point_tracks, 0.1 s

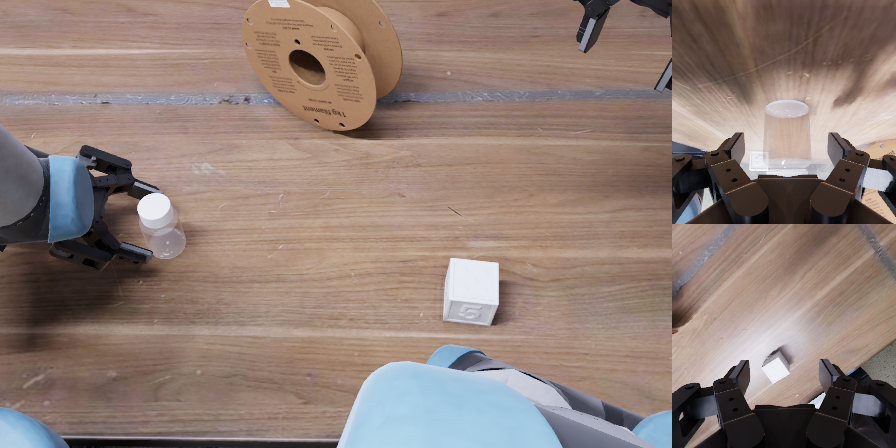R 245 -141 594, -1 55 84, 76 55 -34, 62. L -217 2 821, 82 33 46, 1 -83 56, 74. Camera 722, 0 -56 -83
0: (691.4, -74.7, 0.493)
1: (585.9, 32.4, 0.608)
2: (674.9, 77.9, 0.580)
10: (42.5, 188.8, 0.765)
11: (154.2, 192.8, 0.848)
12: (141.0, 260.2, 0.795)

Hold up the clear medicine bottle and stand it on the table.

0: (691.3, -74.5, 0.493)
1: (585.8, 32.6, 0.608)
2: (674.8, 78.1, 0.580)
10: (48.3, 191.6, 0.771)
11: (158.7, 195.2, 0.853)
12: (145.9, 262.5, 0.800)
